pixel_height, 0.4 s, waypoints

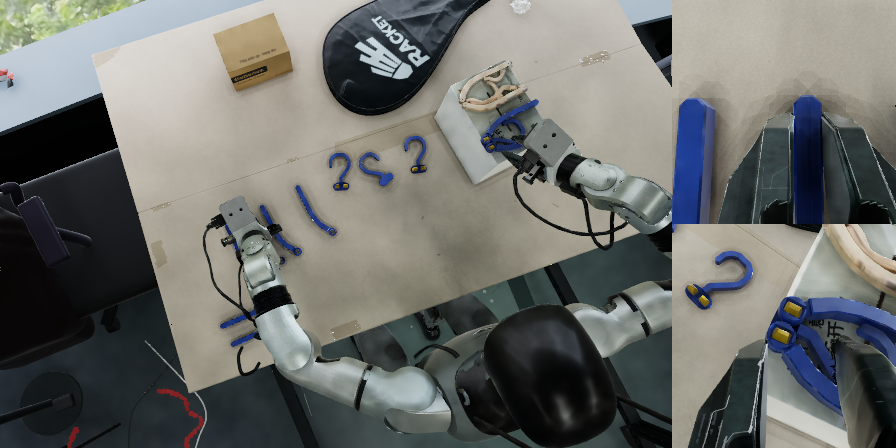R 301 740 268, -52 64 56, 60 -18 78, 25. L -182 929 176, -30 79 54, 88 0 48, 10. Camera 942, 0 98 18, 100 0 0

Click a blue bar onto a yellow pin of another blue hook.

R499164206529472509501 L246220035499500498490
